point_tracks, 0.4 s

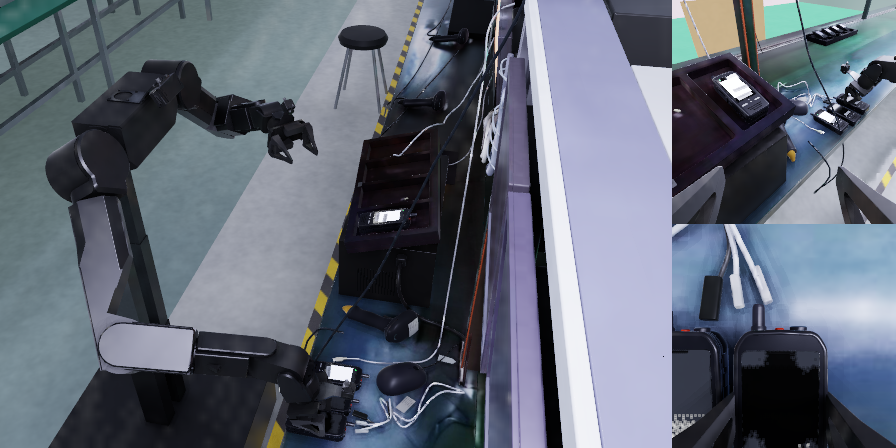R -27 410 1271, 35 78 51, -21 60 -77, 54. L -85 -175 1544, 54 69 -48, -83 34 -45, 72. Base. Camera 1143, 0 -79 -61
0: (301.2, 383.2, 1.209)
1: (326.7, 406.0, 1.300)
2: (318.8, 436.0, 1.243)
10: (279.2, 126.0, 1.602)
11: (286.9, 160.3, 1.524)
12: (317.9, 150.0, 1.565)
base: (0.000, 0.000, 0.000)

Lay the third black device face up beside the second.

0: (301.3, 385.7, 1.212)
1: (324.5, 416.3, 1.286)
2: (321.0, 429.6, 1.261)
10: (279.2, 125.9, 1.602)
11: (286.7, 160.3, 1.524)
12: (318.1, 149.8, 1.565)
